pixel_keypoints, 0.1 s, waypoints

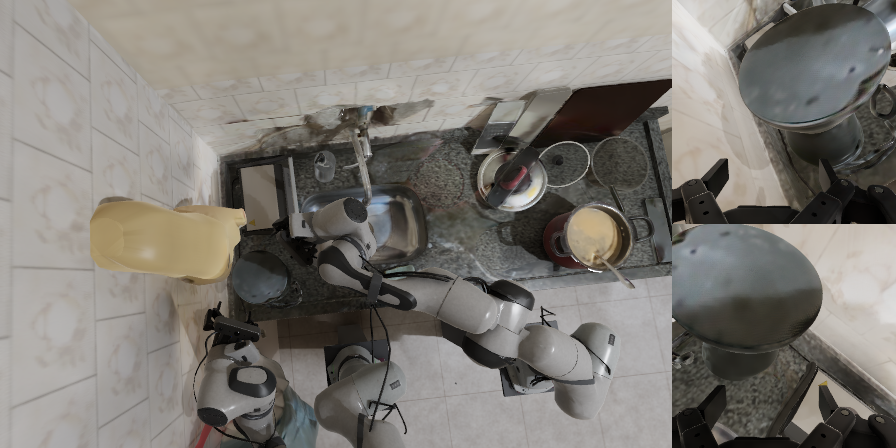R -166 65 1206, -62 28 73, -62 -75 -23, 88. L -304 252 1165, -8 -52 85, 87 38 31, 88. Camera 1440, 0 -14 -99

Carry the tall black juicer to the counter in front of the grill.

R471516499462550501440512501 L397674503419637501388621506
